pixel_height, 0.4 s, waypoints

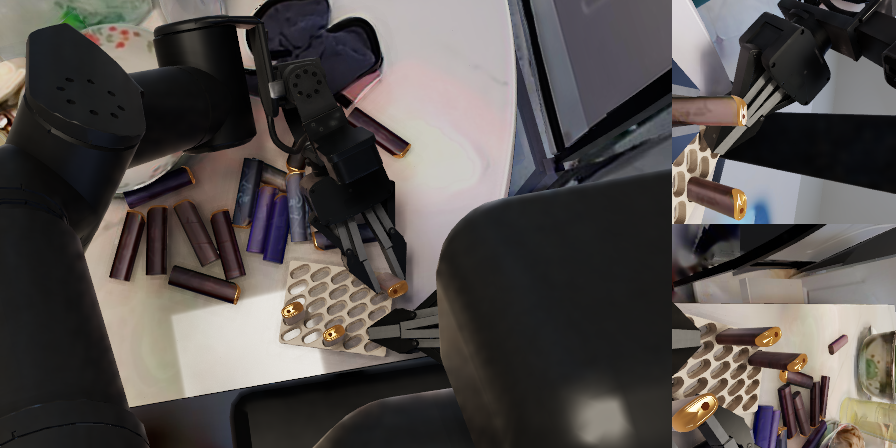R 53 844 79, -83 56 -4, -5 -1 100, 0. L 48 831 141, 40 45 -80, -89 -2 -46, 21. Camera 874, 0 97 22, 100 0 0

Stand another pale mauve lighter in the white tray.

R390335023499501498500 L382274040494500497494
